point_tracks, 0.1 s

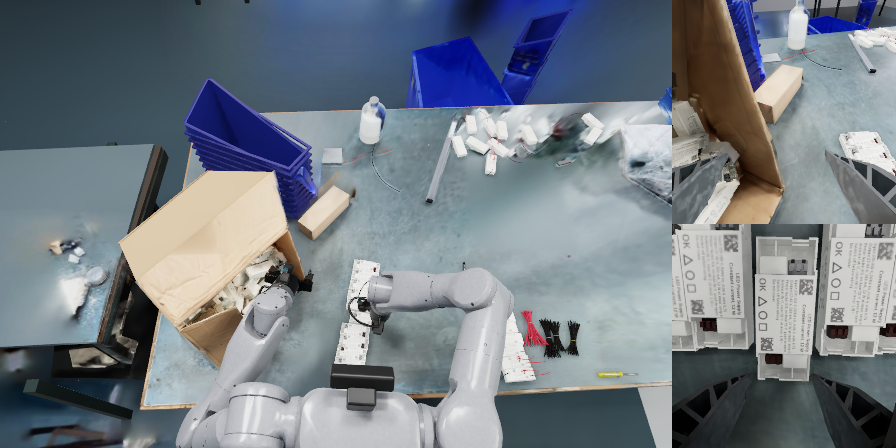R 141 325 1368, 1 53 85, 19 -83 52, 46. L -121 139 1267, 18 -39 90, 98 19 -11, 78. Camera 1358, -1 -53 -85
0: (381.2, 308.5, 1.267)
1: (376.9, 330.9, 1.351)
2: (379.5, 312.1, 1.385)
10: (285.6, 289.6, 1.159)
11: (312.3, 272.1, 1.262)
12: (281.6, 265.8, 1.273)

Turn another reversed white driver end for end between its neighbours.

0: (385.4, 310.9, 1.261)
1: (380.6, 333.3, 1.345)
2: (383.2, 314.3, 1.379)
